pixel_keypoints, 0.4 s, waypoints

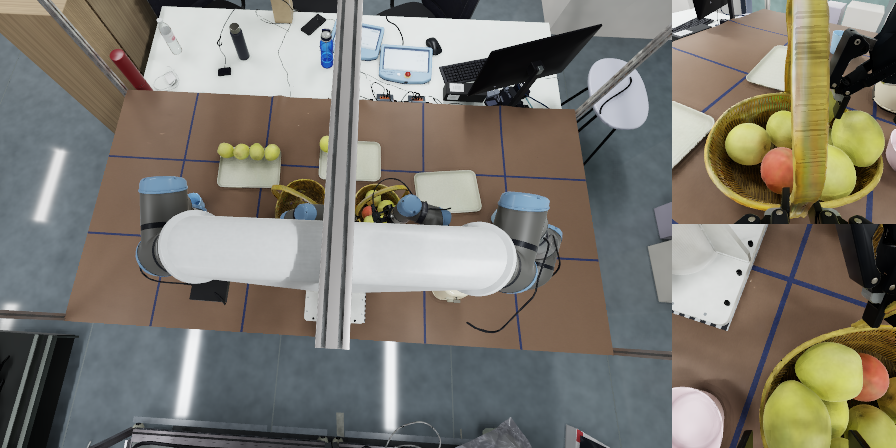R 225 13 1514, -10 26 96, -27 -94 23, 87. L 89 -39 1535, 68 1 73, 35 88 -34, 22. Camera 1587, 0 -29 -96

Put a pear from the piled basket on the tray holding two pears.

R557497525554527522546489524 L502485500521490502519483498
